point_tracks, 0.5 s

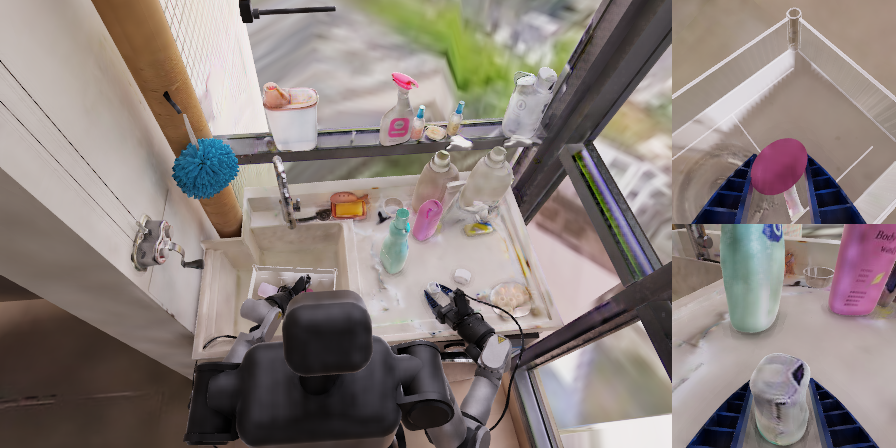R 328 226 1307, -48 -52 70, 86 -44 26, 46. L -109 266 1450, 45 -5 89, 74 58 -34, 37. Camera 1265, -1 -52 -85
0: (457.8, 315.2, 1.223)
1: (425.1, 295.5, 1.298)
2: (440.5, 286.1, 1.315)
10: (289.2, 302.3, 1.342)
11: (312.4, 299.7, 1.440)
12: (301.5, 290.1, 1.459)

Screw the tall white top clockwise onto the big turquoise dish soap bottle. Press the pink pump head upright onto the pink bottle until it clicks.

0: (460.1, 312.1, 1.199)
1: (429.3, 290.6, 1.277)
2: (439.7, 284.2, 1.289)
10: (286.2, 301.8, 1.315)
11: (308.3, 297.5, 1.416)
12: (300.9, 290.9, 1.429)
